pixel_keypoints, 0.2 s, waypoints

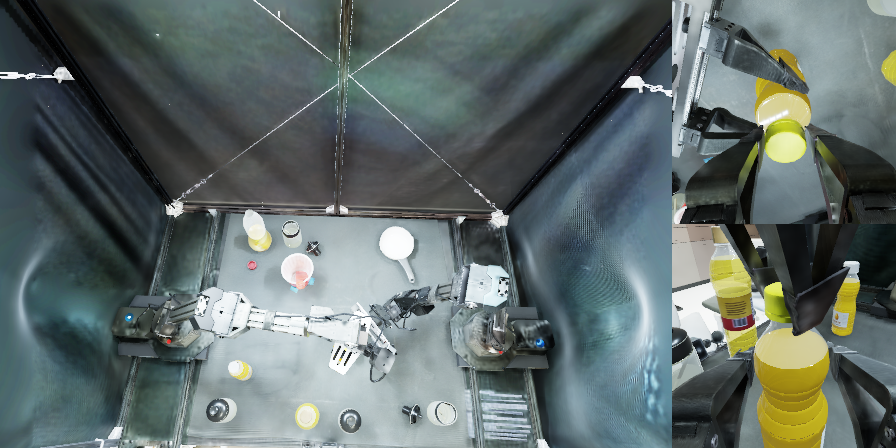R 20 346 1065, -81 52 -28, -59 -73 35, 52. L 24 326 1026, -3 43 90, -47 79 -39, 32. Camera 1250, 2 -44 -90

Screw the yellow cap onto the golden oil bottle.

R540646501513697505501671500 L512672499505694500512672497
